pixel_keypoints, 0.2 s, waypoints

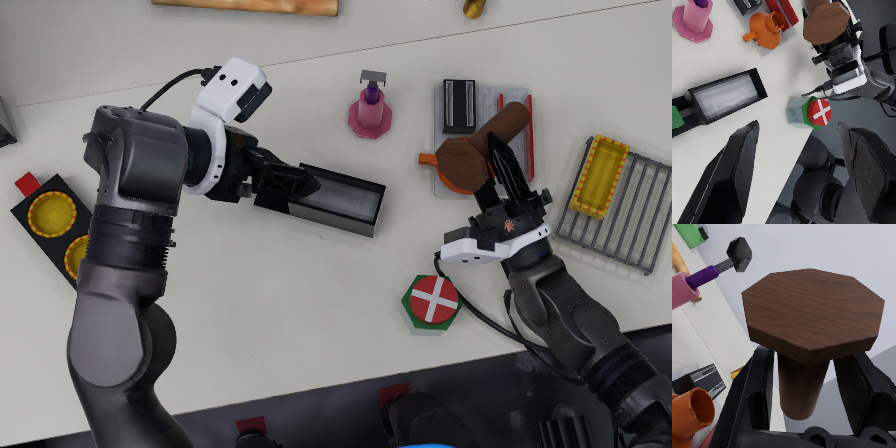R 152 -79 883, -40 -92 -1, 46 -19 -87, 32. L -41 -45 798, 74 11 66, 59 36 -72, 52. Camera 958, 0 -27 -96

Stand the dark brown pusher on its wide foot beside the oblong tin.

R673557485599421483610409493 L348398500480448498435410502
